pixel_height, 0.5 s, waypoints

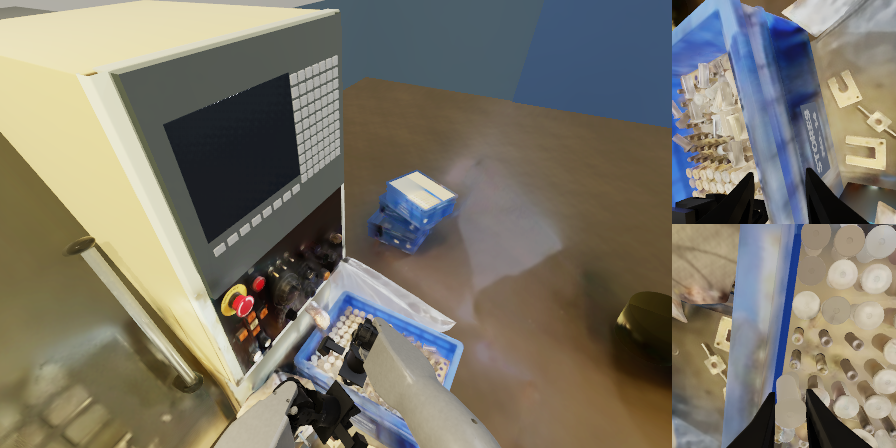R 10 886 403, -26 96 -1, 38 11 92, 19. L 16 825 292, 55 82 18, -61 54 -58, 32. Base. Camera 1049, -2 65 76, 100 3 0

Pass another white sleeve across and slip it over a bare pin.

R347377161500500500494 L352416224500500500501 B500500500
